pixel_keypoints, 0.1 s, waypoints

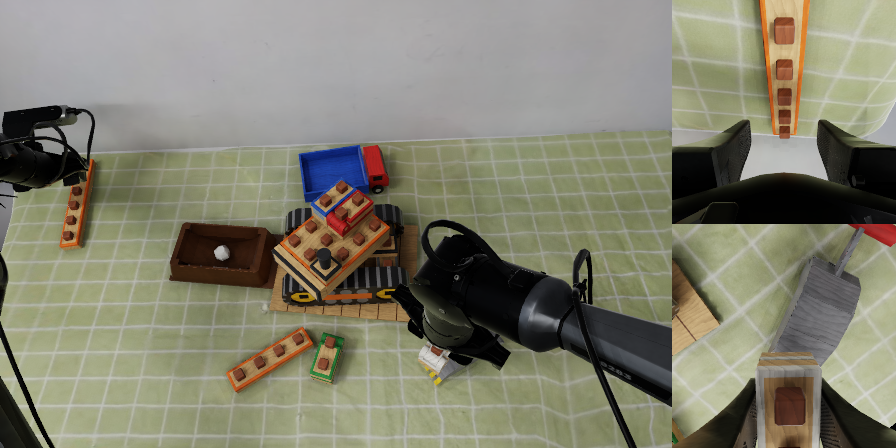R 141 149 629, 15 46 87, 79 48 -39, 31. L -471 -82 848, -1 6 100, -99 13 -2, 54. Camera 711, -5 -54 -84

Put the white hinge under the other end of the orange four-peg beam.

R570632566562655553585681562 L185411500206433500252424500
